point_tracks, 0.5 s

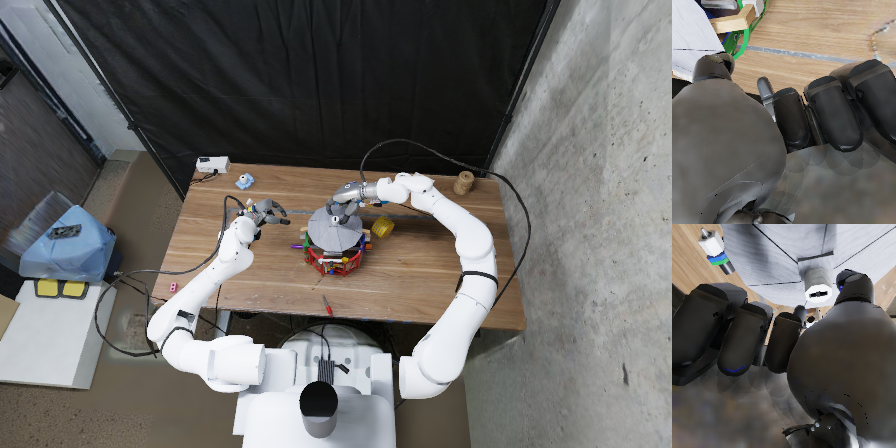R 5 -25 1313, -11 61 78, 67 63 -40, 45, tips -77 -136 231, -73 -191 232, -31 -138 134, -12 -143 127, 7 -146 125. L -182 -18 1310, 55 43 71, -42 -59 68, 31, tips -53 150 220, -52 191 221, -18 147 127, 0 153 117, 17 159 112. Camera 1378, 1 -51 -86
0: (341.2, 195.0, 1.219)
1: (331.3, 211.7, 1.326)
2: (343.3, 222.8, 1.300)
3: (-0.077, -0.136, 0.231)
4: (-0.073, -0.191, 0.232)
5: (-0.031, -0.138, 0.134)
6: (-0.012, -0.143, 0.127)
7: (0.007, -0.146, 0.125)
10: (263.0, 203.3, 1.224)
11: (283.7, 214.9, 1.327)
12: (288.3, 223.1, 1.292)
13: (-0.053, 0.150, 0.220)
14: (-0.052, 0.191, 0.221)
15: (-0.018, 0.147, 0.127)
16: (0.000, 0.153, 0.117)
17: (0.017, 0.159, 0.112)

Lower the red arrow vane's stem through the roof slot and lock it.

0: (334.1, 210.1, 1.173)
1: (331.2, 224.8, 1.285)
2: (343.7, 231.6, 1.266)
3: (-0.074, -0.141, 0.230)
4: (-0.071, -0.186, 0.231)
10: (263.1, 203.3, 1.224)
11: (283.6, 214.7, 1.328)
12: (288.5, 223.3, 1.292)
14: (-0.052, 0.190, 0.221)
